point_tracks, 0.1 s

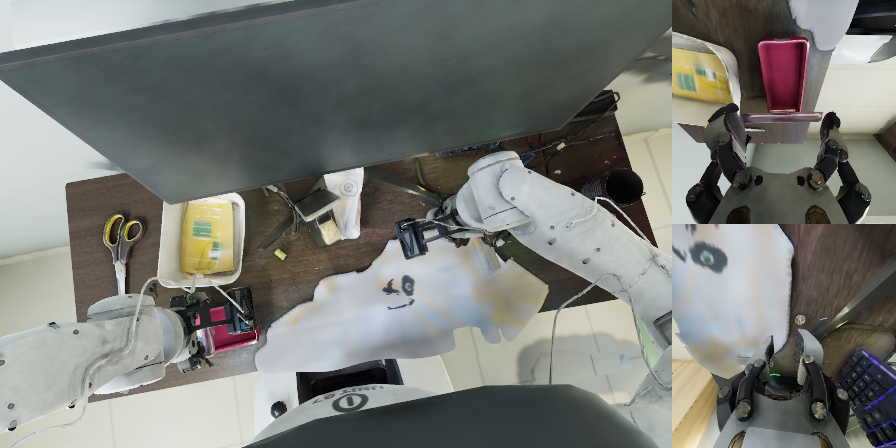R 209 8 853, -13 23 96, -28 -94 18, 27. L -234 185 745, 6 19 98, 23 95 -19, 100. Camera 902, 0 -19 -98
0: (467.5, 212.6, 0.737)
1: (445.4, 239.2, 0.848)
2: (437.6, 216.9, 0.857)
10: (170.7, 335.7, 0.628)
11: (206.6, 366.0, 0.734)
12: (195.2, 296.8, 0.757)

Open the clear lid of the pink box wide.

0: (467.5, 212.6, 0.737)
1: (445.4, 239.2, 0.848)
2: (437.6, 216.8, 0.857)
10: (139.1, 343.2, 0.612)
11: (191.7, 366.9, 0.718)
12: (180.4, 302.1, 0.739)
